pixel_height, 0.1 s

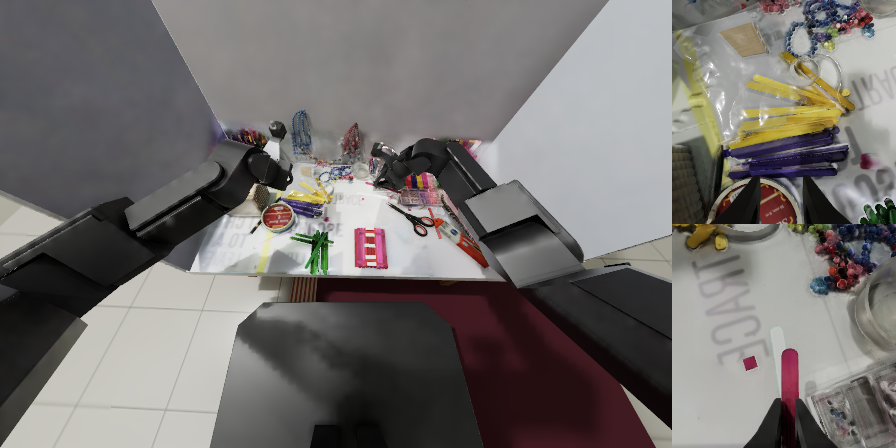R 137 467 429, -52 83 19, 35 1 93, 7. L -133 375 362, 22 82 53, 93 -1 -38, 23. Base. Camera 528, 0 86 51, 100 0 0

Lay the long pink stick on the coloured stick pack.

R385182064501509499497 L286179153500500500501 B500500500
